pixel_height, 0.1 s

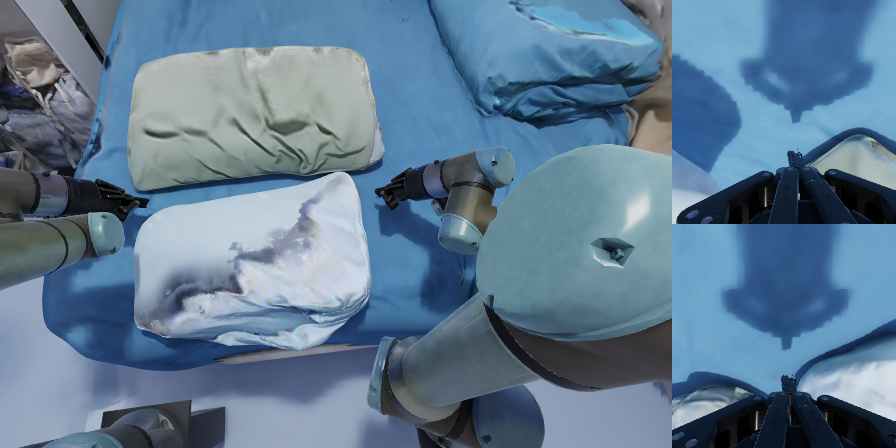R 164 694 437, -51 81 30, -55 -3 -84, 0. L -416 694 384, 42 81 40, -74 5 67, 0. Camera 759, 6 89 44, 100 -7 0

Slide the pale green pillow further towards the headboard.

R379189066499504497501 L143199068498494503500
